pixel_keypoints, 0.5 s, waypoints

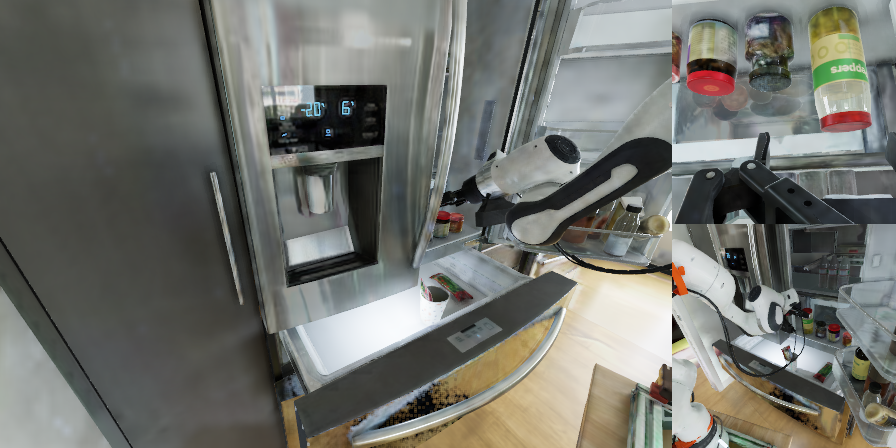R 329 -58 824, -29 23 93, -93 15 -33, 85. Camera 499, -2 -90 -43

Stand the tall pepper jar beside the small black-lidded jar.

R649452458639473460604479473
